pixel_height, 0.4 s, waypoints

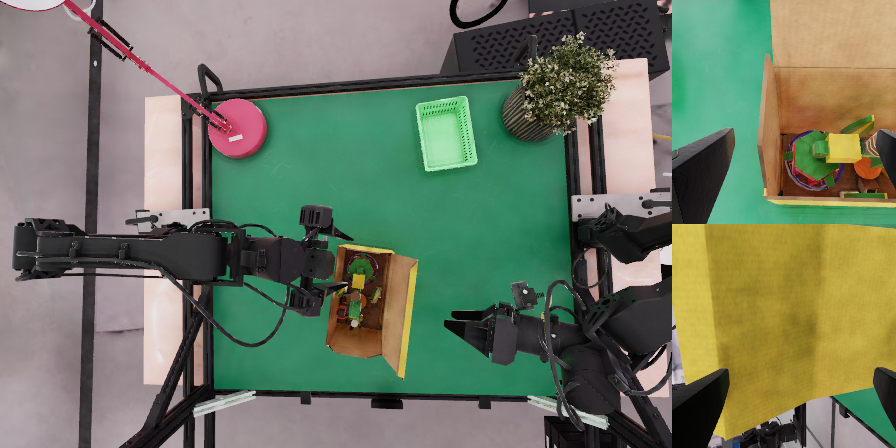R 123 614 -136, -94 32 12, 32 95 -2, 78. L -64 625 -41, 72 69 -9, -12 0 -99, 75. Camera 854, -12 99 4, 99 12 0

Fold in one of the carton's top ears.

R455321240501499499501 L350287216500500500501
